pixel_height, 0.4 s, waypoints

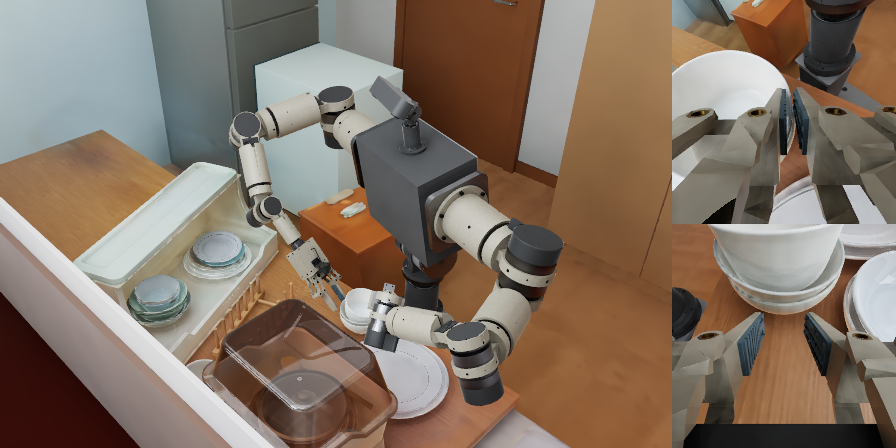R 4 1213 1403, 57 72 -40, -58 0 -81, 34. L 124 1186 1349, 3 70 71, 97 16 -19, 6. Base. Head -8 56. Camera 1271, 0 56 83, 100 0 0

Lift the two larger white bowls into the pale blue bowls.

R338303052500500500501 L383308082501500500494 B500500500 E501500
